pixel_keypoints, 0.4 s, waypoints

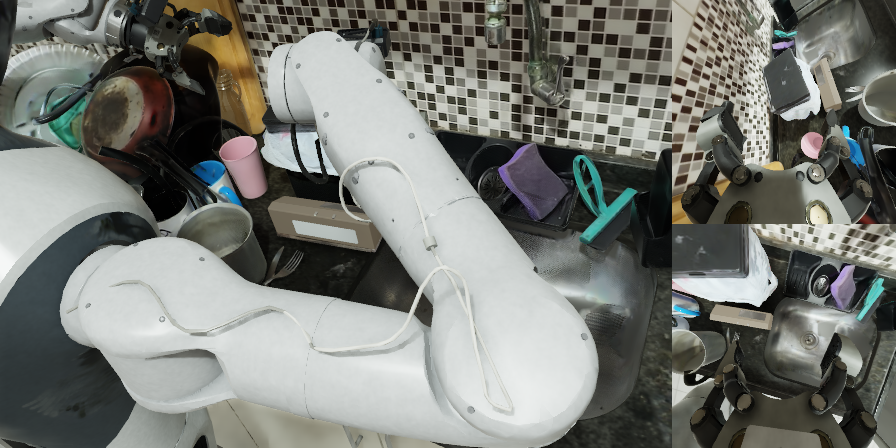R 67 -113 800, 30 9 95, 95 2 -30, 110. L -193 -269 964, 94 34 1, -33 93 -16, 107. Camera 731, -21 -70 -68

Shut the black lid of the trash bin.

R526343500 L310209497365300496394194498
